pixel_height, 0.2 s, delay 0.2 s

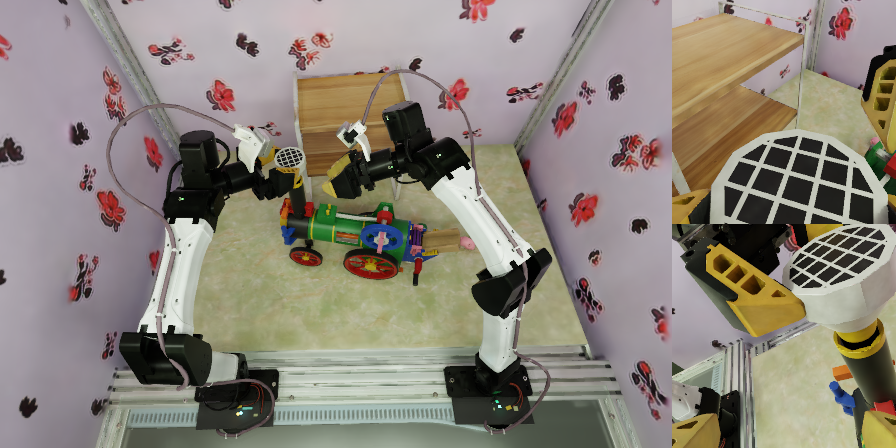R -23 578 463, -93 35 -4, 13 44 89, 60. L -117 572 506, 79 25 55, 58 -4 -81, 66. Camera 961, -2 85 53, 100 2 0

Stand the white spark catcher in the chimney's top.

R331180384500500500501 L287164388502500502494
